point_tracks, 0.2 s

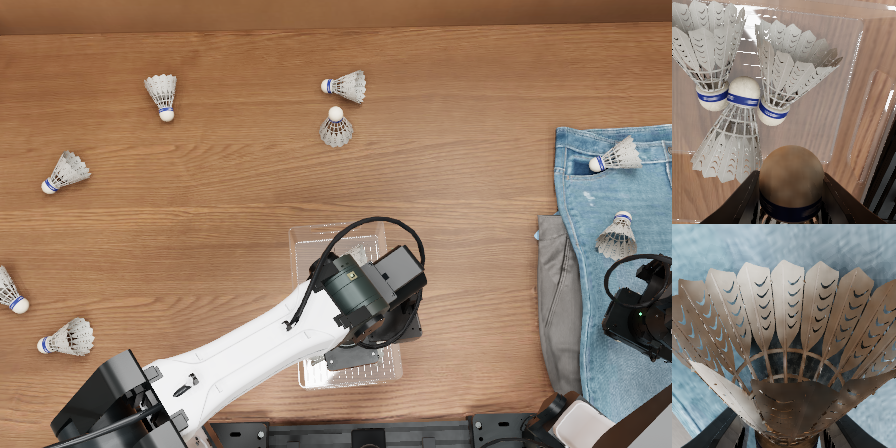R 436 158 880, 6 23 97, 87 47 -17, 32. L 14 161 812, 1 36 93, 18 92 -36, 28. Camera 939, -1 -34 -94
0: (660.2, 323.2, 0.763)
1: (606.2, 319.6, 0.884)
2: (638.3, 336.3, 0.876)
10: (346.2, 320.7, 0.701)
11: (349.1, 355.2, 0.804)
12: (342.8, 321.8, 0.821)

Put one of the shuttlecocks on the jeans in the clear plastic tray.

0: (659.9, 323.1, 0.763)
1: (608.0, 320.4, 0.884)
2: (636.1, 335.2, 0.876)
10: (350.7, 340.2, 0.744)
11: (349.8, 368.1, 0.849)
12: (347.0, 338.0, 0.864)
